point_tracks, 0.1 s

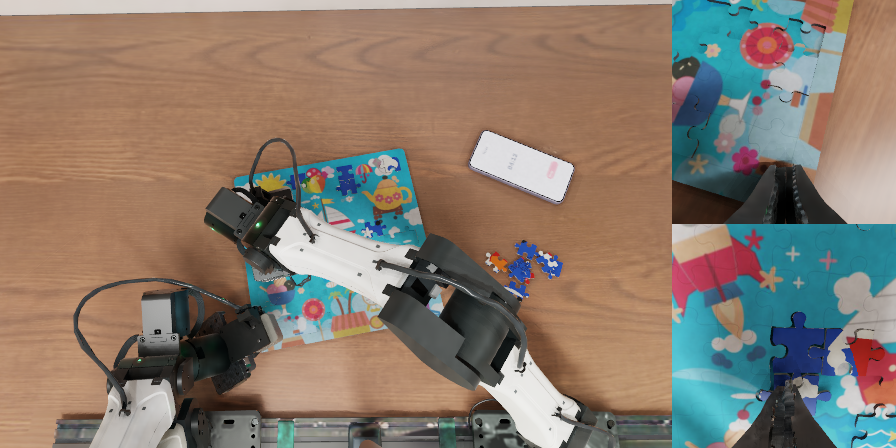R -73 51 901, 2 13 99, 97 -23 1, 0. L -113 180 860, 61 -2 79, 43 85 -31, 0. Camera 890, -2 -33 -95
0: (282.0, 249.1, 0.782)
1: (284.6, 257.0, 0.901)
2: (296.7, 254.2, 0.901)
10: (199.6, 358.1, 0.764)
11: (264.7, 347.4, 0.856)
12: (259.6, 335.5, 0.863)

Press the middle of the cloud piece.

0: (284.5, 252.3, 0.793)
1: (288.5, 261.2, 0.912)
2: (300.4, 258.3, 0.912)
10: (199.4, 363.8, 0.768)
11: (262.0, 355.3, 0.863)
12: (256.9, 343.6, 0.869)
